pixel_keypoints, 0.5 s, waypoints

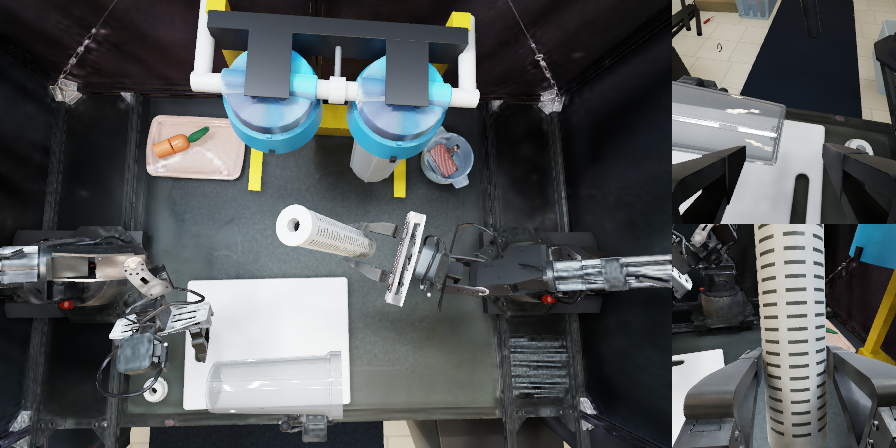R 23 30 607, -96 -27 6, 27 -96 5, 48. L -266 241 639, 12 87 48, -98 19 -8, 60. Camera 856, 5 -14 -99

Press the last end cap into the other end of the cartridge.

R583557508509551508517508506 L309679597284743574326762563
